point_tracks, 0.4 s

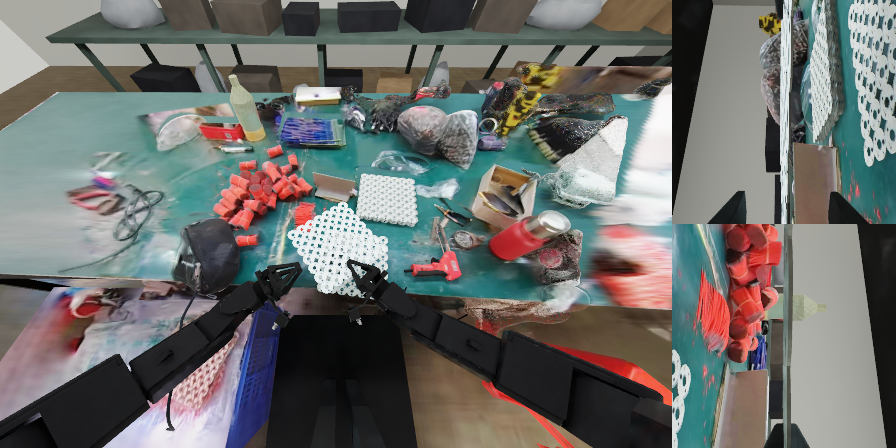R 41 110 518, -72 -60 35, 0 -50 -87, 2. L -106 122 511, 82 -49 31, -1 52 86, 35. Base. Camera 598, 0 -50 -86
0: (386.5, 295.5, 0.477)
1: (350.7, 265.0, 0.528)
2: (351.2, 262.5, 0.509)
10: (254.9, 295.3, 0.474)
11: (298.4, 271.7, 0.534)
12: (295.1, 265.4, 0.488)
base: (0.000, 0.000, 0.000)

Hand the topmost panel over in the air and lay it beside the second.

0: (387.0, 295.6, 0.478)
1: (351.2, 265.3, 0.528)
2: (351.6, 263.0, 0.511)
10: (271.1, 284.2, 0.487)
11: (311.2, 259.9, 0.531)
12: (310.4, 257.4, 0.514)
